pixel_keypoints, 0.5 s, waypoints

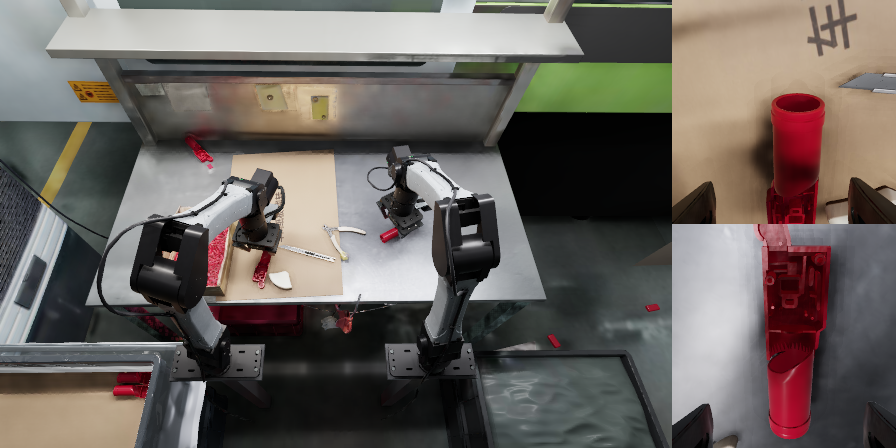R 162 2 1010, -3 50 87, 52 75 -41, 70. L -195 66 967, -3 53 85, 99 16 -6, 62. Camera 1077, 2 -53 -85

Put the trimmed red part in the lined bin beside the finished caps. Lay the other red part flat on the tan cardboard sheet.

R563477535547495529564528533 L423513534442551530416545530
